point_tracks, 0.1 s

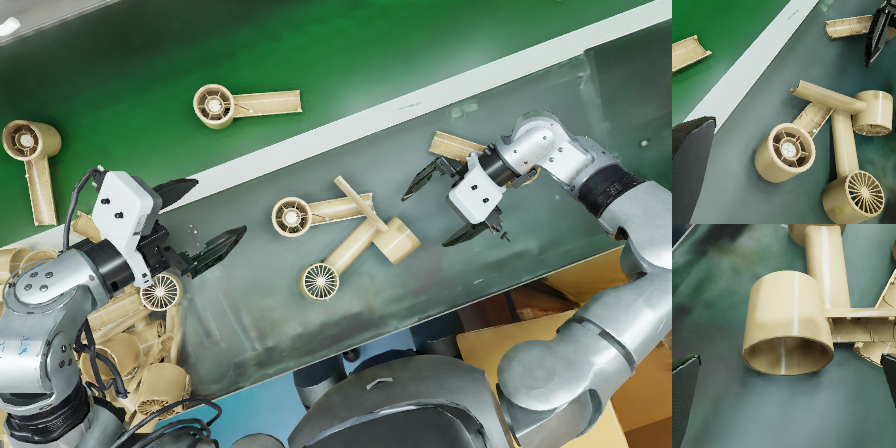R 129 -8 624, -64 55 54, -67 -74 -2, 80. L -133 -16 485, 68 -48 55, 71 62 -34, 80. Camera 699, 0 0 -100
0: (499.9, 164.2, 0.559)
1: (452.1, 244.5, 0.625)
2: (404.7, 191.5, 0.623)
10: (106.2, 267.9, 0.418)
11: (242.3, 238.0, 0.468)
12: (186.0, 182.1, 0.502)

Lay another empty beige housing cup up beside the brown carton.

0: (499.9, 164.2, 0.559)
1: (452.1, 244.5, 0.625)
2: (404.6, 191.3, 0.623)
10: (104.7, 272.1, 0.428)
11: (240.9, 252.5, 0.472)
12: (192.0, 191.1, 0.509)
